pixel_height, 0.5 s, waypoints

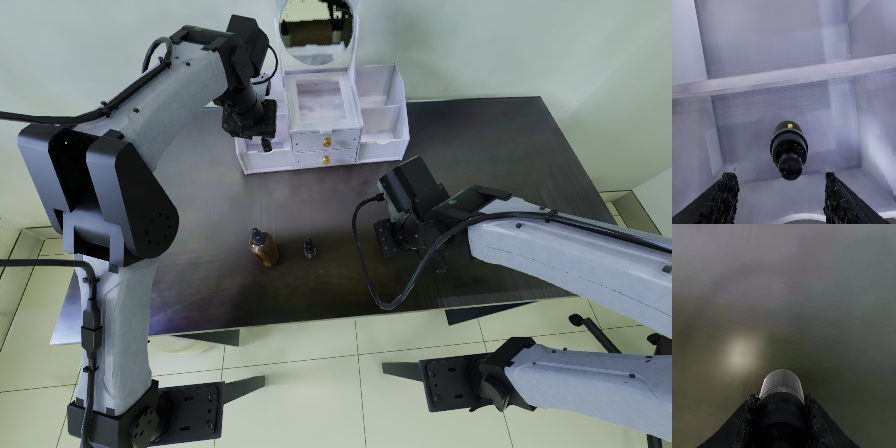R 133 520 231, -11 94 33, 95 0 30, 24. L -152 476 457, 0 94 33, 100 0 -1, 44. Camera 568, 4 90 44, 100 -4 0

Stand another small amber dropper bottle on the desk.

R389238042500500500521 L265142056502500500500
